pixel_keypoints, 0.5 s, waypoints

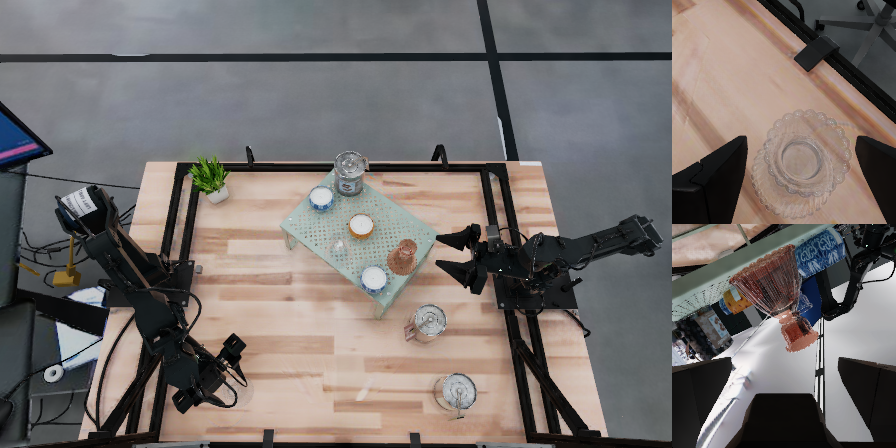R 229 58 887, -98 -19 11, -20 58 -79, 80. L -233 368 907, 52 72 46, -65 69 -32, 59. Camera 1056, 0 -43 -90

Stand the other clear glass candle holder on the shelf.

R660556500 L361701501394752511400741489
